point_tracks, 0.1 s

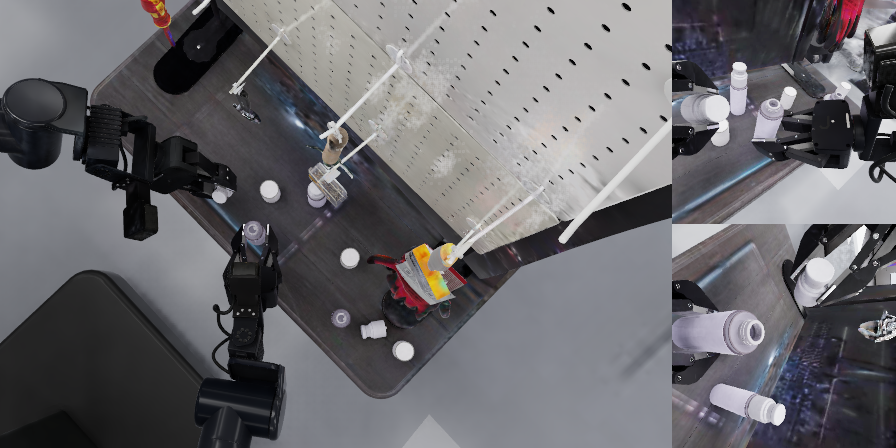R -131 19 1322, 1 -83 56, 100 2 1, 32. L -177 -60 1242, 68 27 68, -73 33 60, 27. Camera 1401, 1 -11 -99
0: (250.9, 299.5, 1.255)
1: (240.5, 235.1, 1.322)
2: (272.0, 235.9, 1.322)
10: (157.6, 160.1, 1.161)
11: (212.3, 190.8, 1.256)
12: (231.9, 179.8, 1.228)

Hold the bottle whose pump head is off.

0: (253.2, 299.4, 1.254)
1: (250.2, 235.4, 1.322)
2: (262.3, 235.3, 1.322)
10: (160.9, 157.0, 1.166)
11: (218.3, 182.7, 1.259)
12: (226.9, 180.1, 1.246)
